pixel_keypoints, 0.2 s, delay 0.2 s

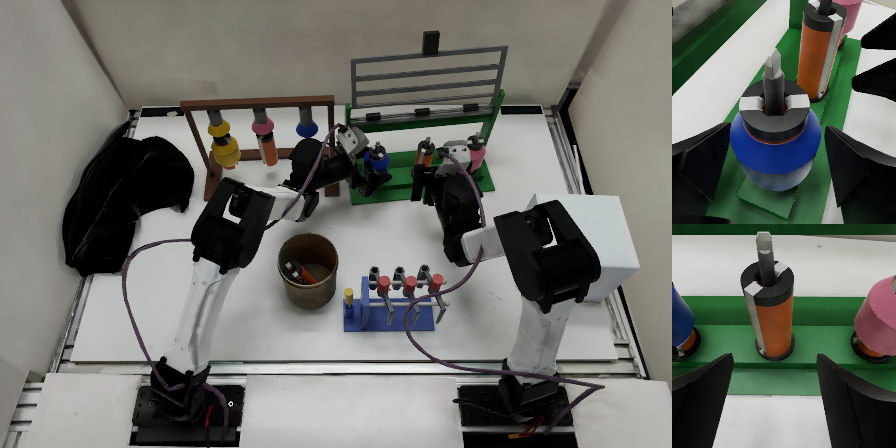R 214 -113 1074, -12 -75 65, 99 -11 6, 68. L 97 -142 1108, 90 -37 25, 45 76 -47, 80. Camera 954, -2 -52 -85

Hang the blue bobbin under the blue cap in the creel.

R608484500575428500613422500 L495435501547423510535396492
